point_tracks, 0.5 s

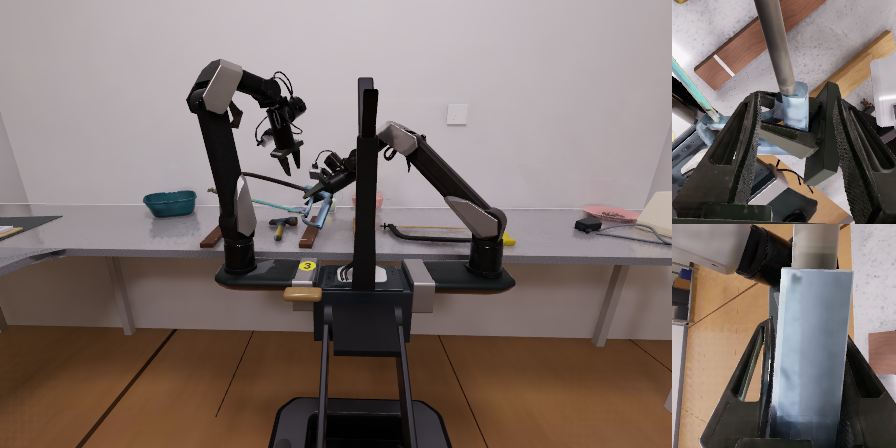R -91 -81 1011, -79 51 -34, 4 60 80, 25. L -141 -183 1012, 16 75 64, 56 -61 57, 40. Camera 389, 0 -95 -31
0: (336.9, 181.9, 1.052)
1: (307.2, 194.5, 0.993)
2: (308.7, 203.5, 1.029)
10: (282.8, 133.5, 0.934)
11: (298.7, 163.4, 1.028)
12: (287.0, 172.6, 0.995)

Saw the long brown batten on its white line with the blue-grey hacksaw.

0: (355.9, 175.9, 1.007)
1: (330.2, 199.1, 0.969)
2: (331.0, 202.2, 0.987)
10: (287.2, 126.3, 0.937)
11: (307.8, 156.7, 1.029)
12: (286.4, 168.5, 0.984)
